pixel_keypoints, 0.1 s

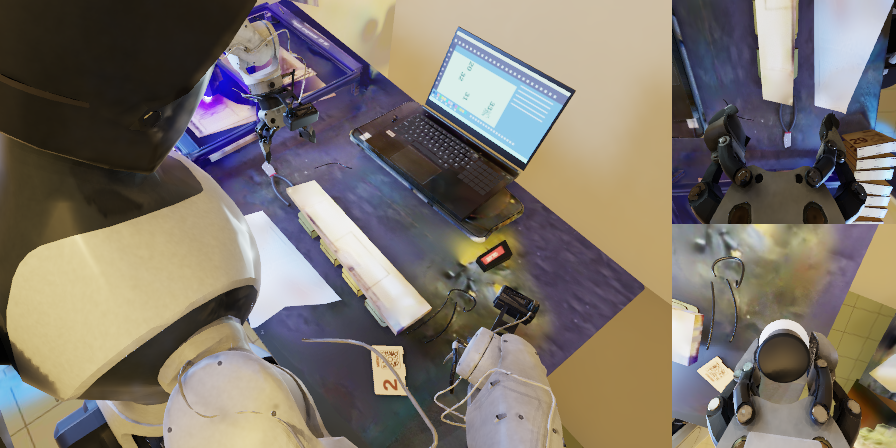R 296 249 850, 28 18 94, 82 47 -34, 61. L -107 -168 1048, 29 84 46, -82 46 -33, 103. Camera 915, 0 -59 -81

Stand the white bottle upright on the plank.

R654692496633669494666696502 L437320500431410499478376501
